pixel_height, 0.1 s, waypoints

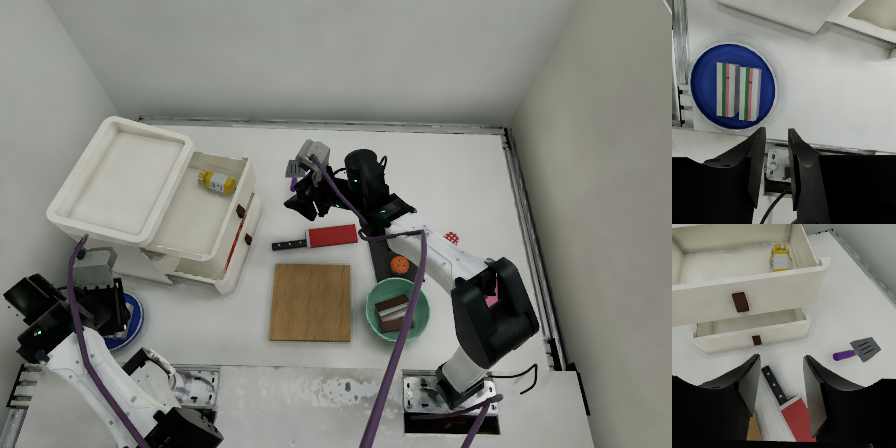R -75 724 456, -89 27 37, 39 1 92, 40. L -428 815 223, -7 83 56, 100 2 10, 21. Camera 963, 2 88 47, 100 -2 0

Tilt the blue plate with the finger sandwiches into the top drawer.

R294194239500499500501 L125317107504513499499
